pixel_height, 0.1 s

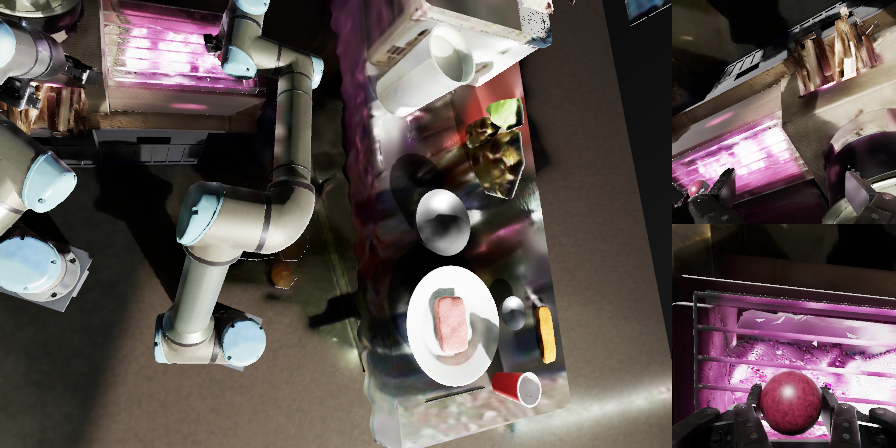R 157 1066 685, -2 99 15, -97 2 -25, 50. L -162 857 454, 16 87 46, -94 0 33, 87. Camera 1276, 41 89 19, 91 -42 0

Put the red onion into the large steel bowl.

R226053214500500500459 L067061419500500500501
